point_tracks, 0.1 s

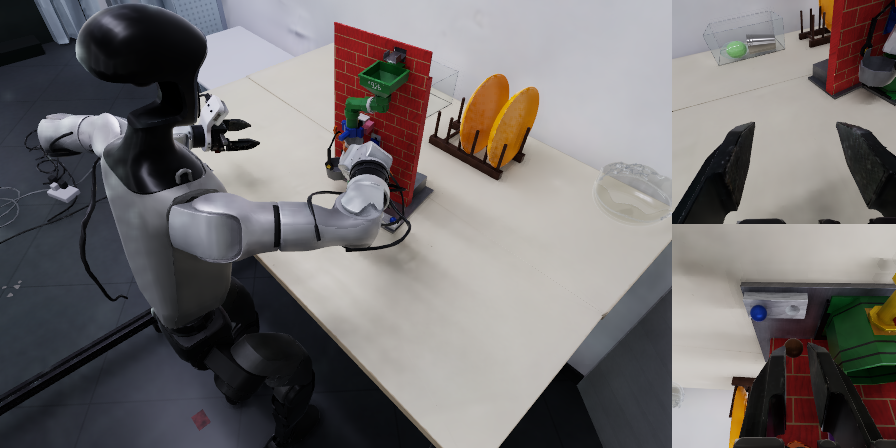R 94 -48 911, 31 32 89, -79 -44 44, 14. L -192 -205 982, 85 -15 50, 44 73 -52, 60. Camera 683, 0 -70 -72
0: (366.7, 177.3, 0.804)
1: (387.8, 204.6, 0.904)
2: (374.4, 197.9, 0.919)
10: (197.0, 135.9, 0.922)
11: (256.8, 144.5, 0.962)
12: (245.0, 122.4, 1.003)

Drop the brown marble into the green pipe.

0: (366.9, 174.6, 0.796)
1: (384.5, 202.8, 0.899)
2: (376.5, 198.7, 0.907)
10: (197.0, 135.8, 0.922)
11: (256.9, 144.5, 0.962)
12: (244.9, 122.4, 1.004)
